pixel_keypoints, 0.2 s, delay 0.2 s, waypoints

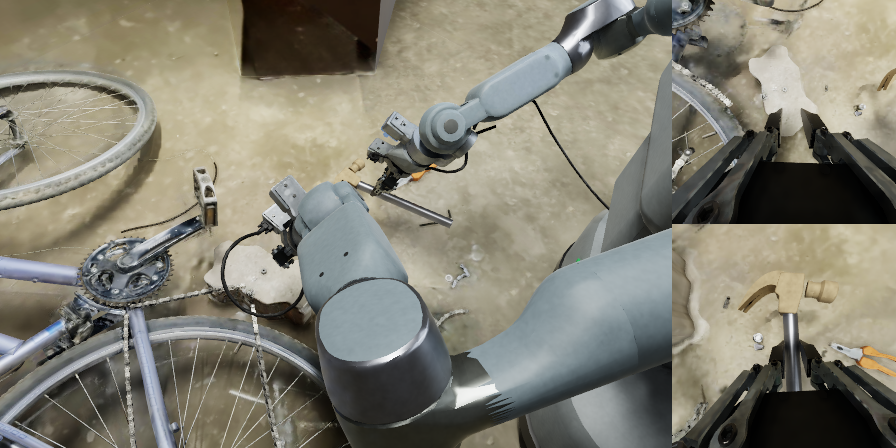R 93 -79 1205, -37 34 86, 48 -73 49, 22. L -101 62 974, -32 25 91, 69 -60 41, 25. Camera 1052, 0 -56 -83

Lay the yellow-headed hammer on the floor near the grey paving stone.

R559449466532485472536476464 L464527501457535502438560499
